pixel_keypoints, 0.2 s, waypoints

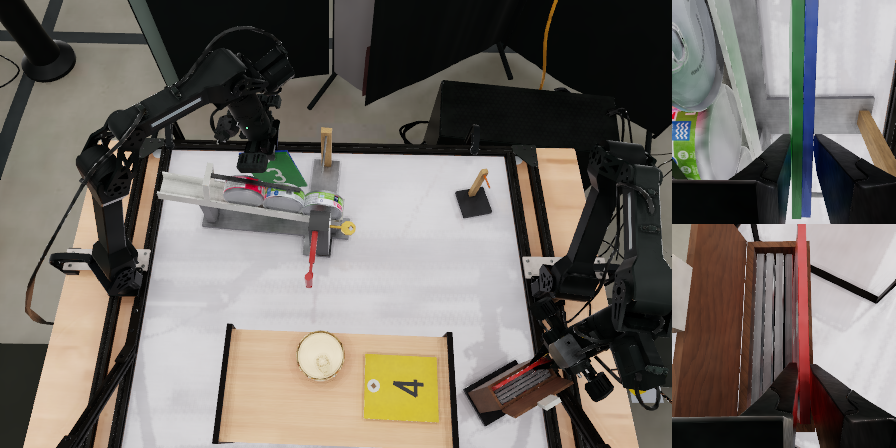R 363 250 883, -50 57 65, -46 -81 36, 5. L -133 -146 1017, 20 45 87, 12 -89 44, 10. Camera 1066, 1 -40 -92

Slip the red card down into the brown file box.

R756665499707720497694694501 L422346500443396498441407502
